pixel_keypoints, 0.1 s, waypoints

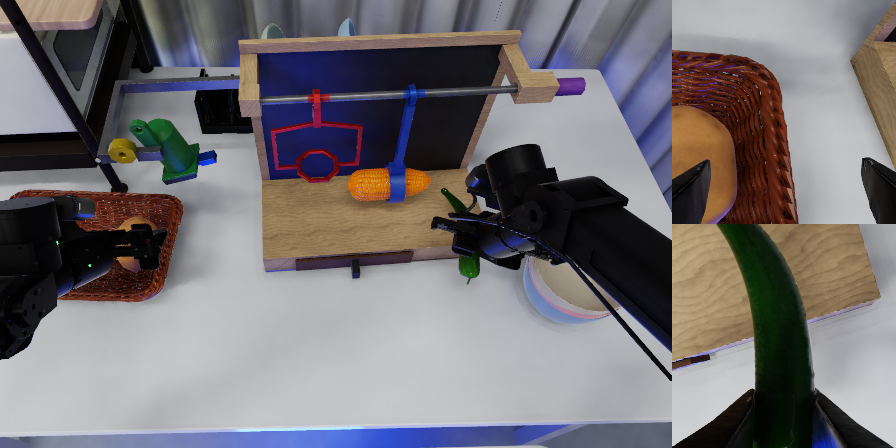R 203 37 694, -12 21 97, 96 28 6, 24. L -283 16 664, 28 -27 92, 95 -3 -30, 71. Camera 699, 3 -55 -84

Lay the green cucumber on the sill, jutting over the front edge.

R657497534620516533641523528 L233552505325517513268511504
